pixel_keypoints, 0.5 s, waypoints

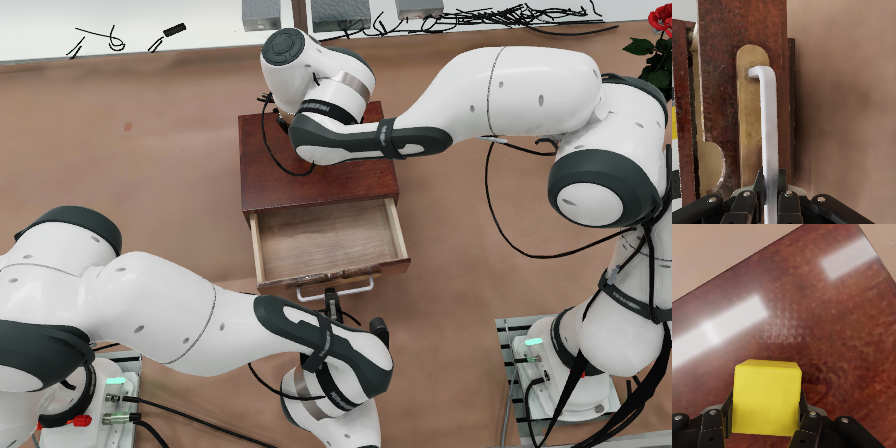R -48 -174 1029, 10 26 96, 90 40 -20, 51. L -12 153 986, -11 -57 81, 7 81 58, 13. Camera 1102, -1 -42 -91

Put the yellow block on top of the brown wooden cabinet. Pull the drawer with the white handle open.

R469348511472381507485389514 L501671501495613498494602506
